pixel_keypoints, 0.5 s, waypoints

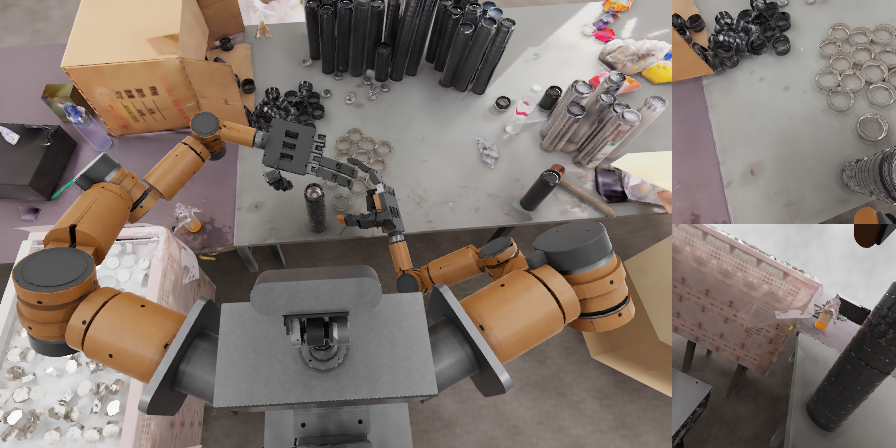R 32 -61 1183, -97 13 20, -4 73 -68, 150, tips -94 -45 167, -184 -207 116, -160 -231 111, -37 -90 43, -19 -109 35. L -87 -140 1131, -1 26 97, 92 -37 11, 151, tips -95 46 167, -183 208 115, -159 232 111, -37 91 43, -18 109 35. Camera 1251, -2 -45 -89

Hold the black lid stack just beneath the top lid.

R533449535494442528501496530t500500500i500500500m500500500r500500500l500500500 L468404500t500500500i500500500m500500500r500500499l500500499
